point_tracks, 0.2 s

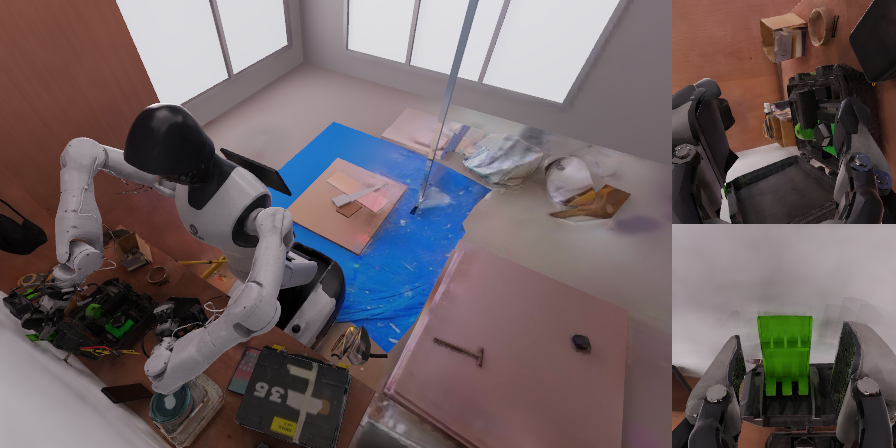R -877 317 963, -43 89 -15, -87 -37 32, 56. L -555 298 1101, -36 -43 83, 21 83 52, 65. Camera 1278, 0 -65 -76
0: (59.5, 294.5, 0.981)
1: (44.5, 338.5, 0.951)
2: (29.2, 326.2, 0.975)
10: (168.0, 338.9, 1.002)
11: (176.3, 321.5, 1.124)
12: (164.3, 304.1, 1.079)

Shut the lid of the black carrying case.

0: (58.3, 296.6, 0.979)
1: (43.4, 340.8, 0.949)
2: (28.0, 328.4, 0.973)
10: (168.1, 338.9, 1.002)
11: (176.4, 321.6, 1.124)
12: (164.3, 304.0, 1.079)
